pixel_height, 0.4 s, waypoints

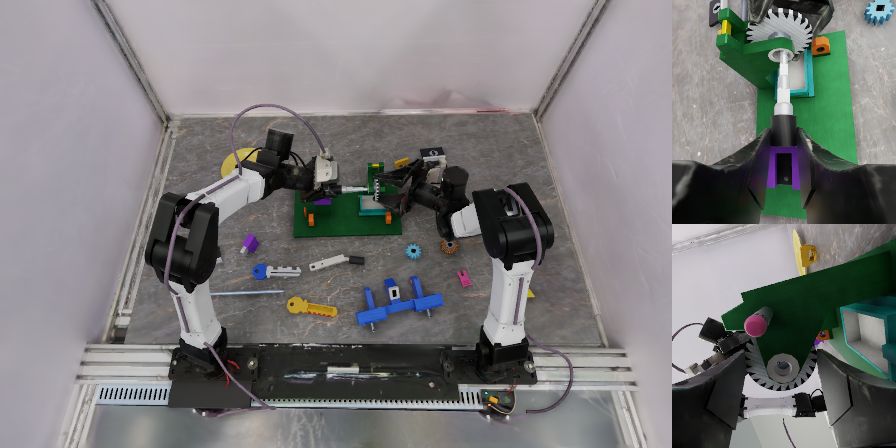R 84 856 575, -82 14 55, 0 97 -25, 70. L -33 846 564, 87 47 13, 0 26 -97, 24. Camera 962, -3 88 48, 100 3 0

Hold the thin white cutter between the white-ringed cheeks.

R381187103500499500459 L334188112501498501477
